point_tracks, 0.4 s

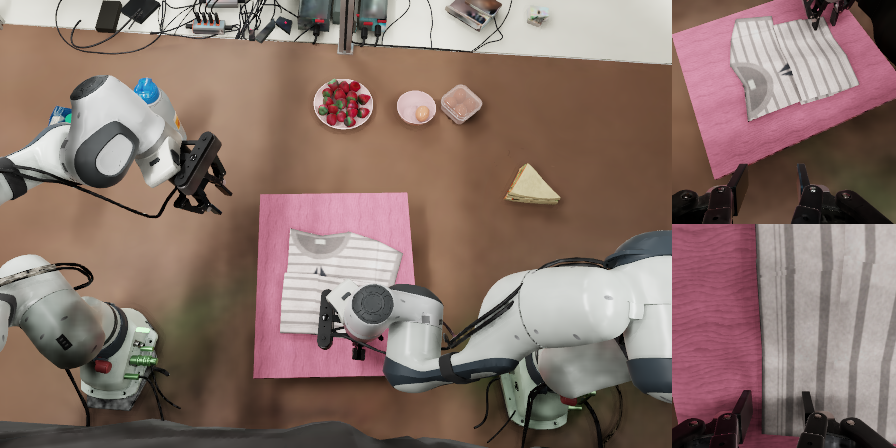R 54 260 1147, -2 35 94, 10 -93 35, 45. L -249 -49 1041, 43 50 76, -40 85 -33, 44. Camera 1289, 2 -36 -93
0: (362.0, 325.6, 1.035)
1: (357.4, 347.3, 1.136)
2: (359.7, 319.8, 1.159)
10: (183.7, 168.8, 0.950)
11: (213.7, 213.8, 1.030)
12: (227.9, 188.8, 1.051)

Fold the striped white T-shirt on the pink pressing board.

0: (359.5, 326.5, 1.049)
1: (355.9, 340.9, 1.155)
2: (356.8, 330.8, 1.164)
10: (183.7, 168.7, 0.950)
11: (213.6, 213.7, 1.030)
12: (227.9, 188.6, 1.052)
